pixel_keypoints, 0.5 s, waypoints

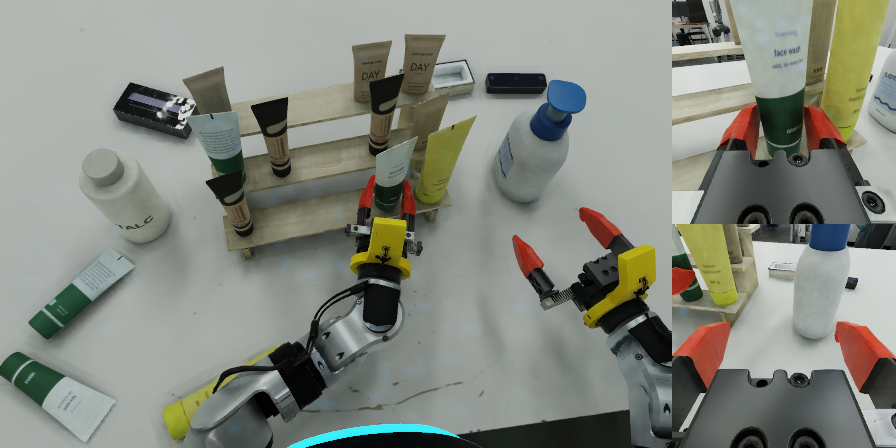R 253 7 602, -38 -75 54, 92 -35 17, 87. L 64 -46 631, 13 -90 41, 99 12 -4, 35. Camera 639, 0 -41 -91

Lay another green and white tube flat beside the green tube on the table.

R785639500676533501754485501 L543577473571439477532433477
